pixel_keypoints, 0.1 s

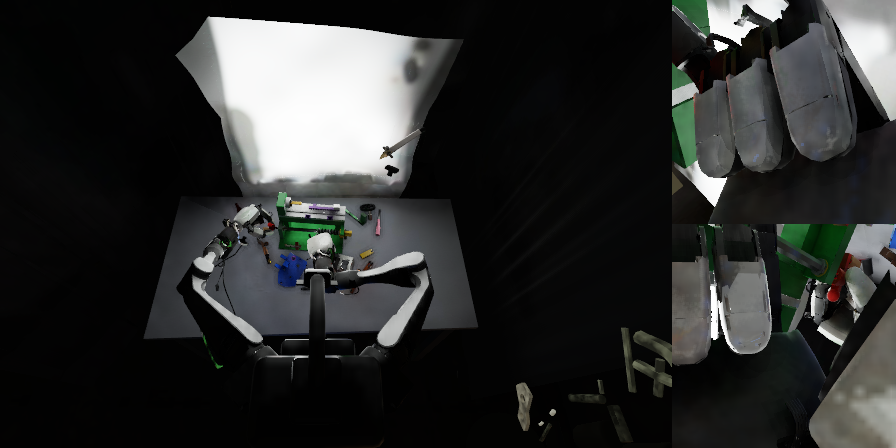R -59 131 1370, -39 39 84, 10 92 -38, 90, tips 34 133 70, 39 16 79, 26 76 4, 40 74 -8, 53 73 -26. L -257 14 1416, 98 15 11, 10 -91 40, 20, tips 37 -96 69, 36 -49 71, 20 -73 12, 33 -72 -2, 47 -71 -16. Camera 1301, 2 -51 -86

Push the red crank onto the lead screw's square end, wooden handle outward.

R497535500484529501486573498t500500500i500500500m500500500 L407499500437502497436508503t500500500i500500500
